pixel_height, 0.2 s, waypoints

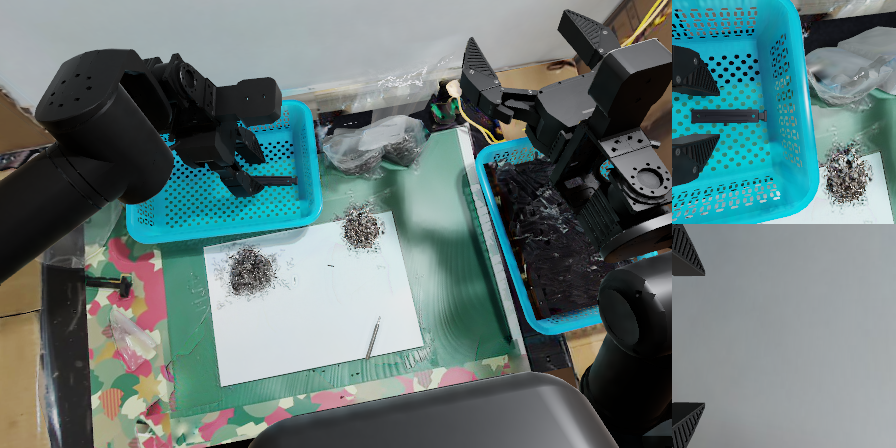R 198 500 372, -28 26 92, 95 -2 30, 108. L -125 730 280, 25 97 0, -1 1 -100, 37. Camera 773, 0 97 26, 100 0 0

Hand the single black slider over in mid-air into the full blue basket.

L255175034499501499499
